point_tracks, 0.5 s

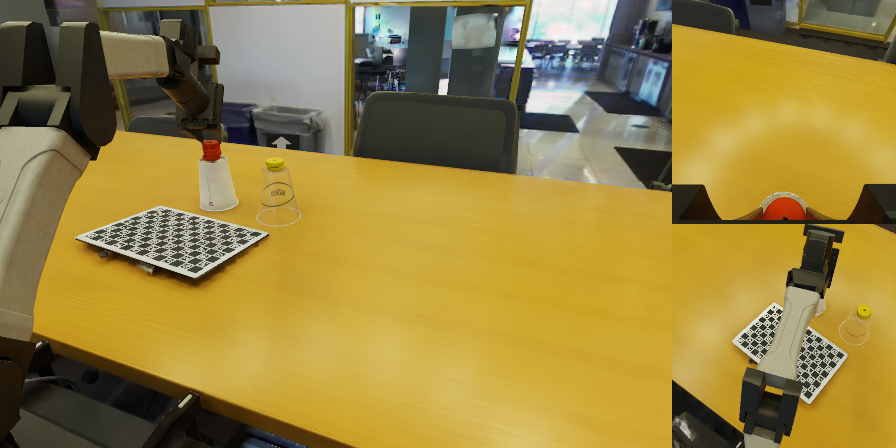R -271 -183 869, 5 15 99, 100 2 -5, 35. Camera 377, 0 -89 -45
0: (186.9, 116.2, 0.750)
1: (197.2, 138.9, 0.870)
2: (222.5, 139.2, 0.867)

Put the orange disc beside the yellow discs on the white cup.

0: (186.7, 114.8, 0.749)
1: (193.8, 137.7, 0.869)
2: (225.6, 138.1, 0.866)
